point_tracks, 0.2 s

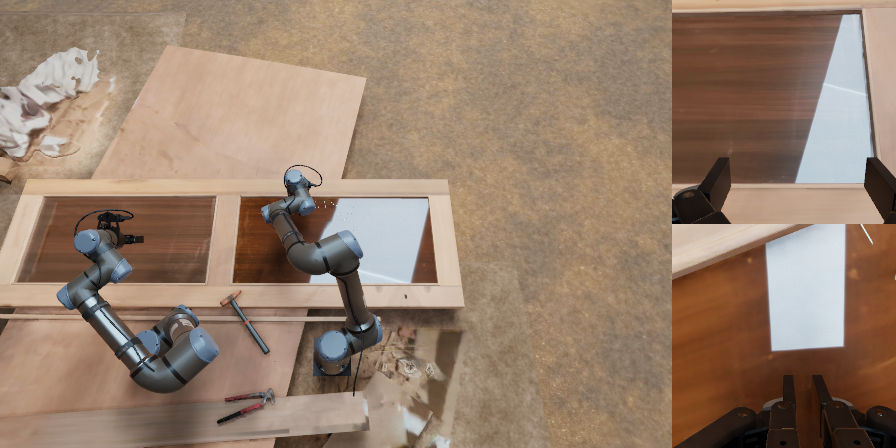R -183 -57 2193, -1 46 89, 95 29 -14, 14. L -794 56 1740, -1 -1 100, 100 1 1, 87. Camera 1977, 1 -45 -89
0: (296.6, 199.7, 2.086)
1: (294.9, 211.1, 2.195)
2: (301.5, 213.2, 2.191)
10: (114.5, 239.9, 1.620)
11: (143.5, 238.7, 1.741)
12: (115.5, 238.6, 1.740)

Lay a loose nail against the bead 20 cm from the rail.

0: (316.2, 190.3, 2.118)
1: (313.7, 201.8, 2.228)
2: (320.0, 204.3, 2.222)
